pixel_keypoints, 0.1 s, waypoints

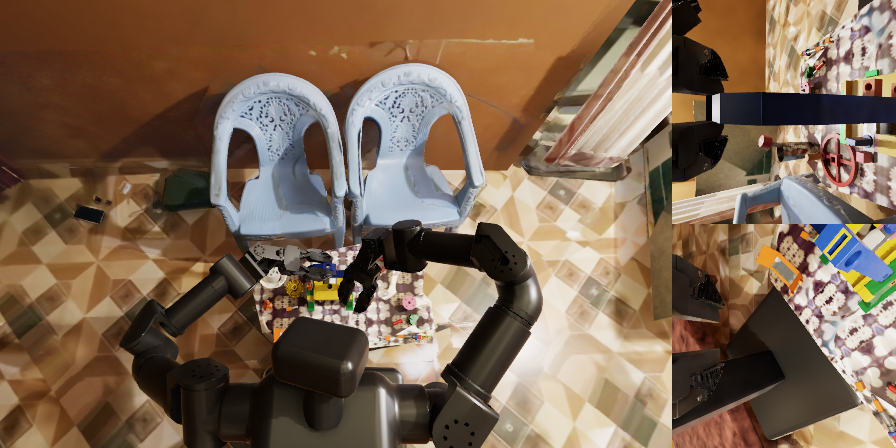R 46 243 1070, -24 81 53, 82 47 -34, 27. L -25 139 1150, 87 20 44, -1 -91 42, 24. Camera 1405, -1 -43 -90

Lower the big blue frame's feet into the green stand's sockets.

R526577500508613501523629498 L458558507492561503492571512
